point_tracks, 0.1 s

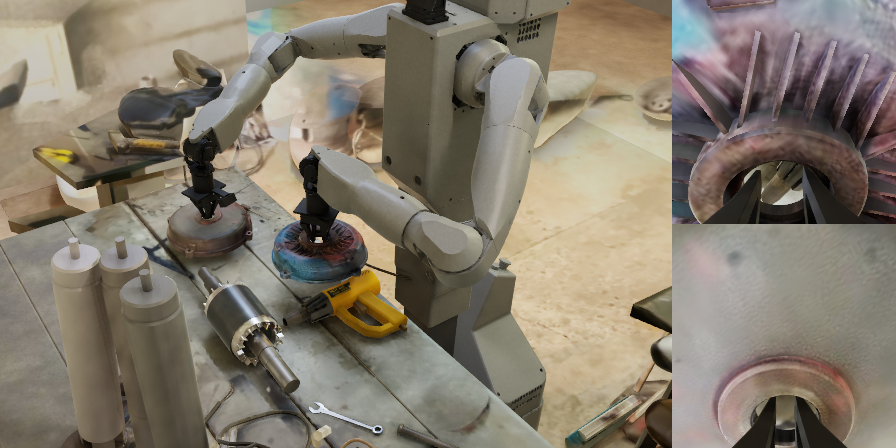R -352 -22 2167, 2 82 57, -64 45 -62, 11. L -41 36 1945, 2 82 57, 93 18 -30, 26. Camera 1295, 0 -83 -56
0: (202.5, 178.5, 2.099)
1: (211.8, 213.3, 2.177)
2: (203.4, 218.4, 2.158)
10: (317.6, 197.4, 1.877)
11: (328.0, 240.3, 1.938)
12: (310.8, 236.8, 1.952)

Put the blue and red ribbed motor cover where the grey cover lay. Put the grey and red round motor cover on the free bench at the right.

0: (192.9, 174.6, 2.103)
1: (206.4, 207.4, 2.190)
2: (189.5, 216.8, 2.153)
10: (305.7, 186.0, 1.900)
11: (321.3, 229.7, 1.957)
12: (294.2, 224.7, 1.978)
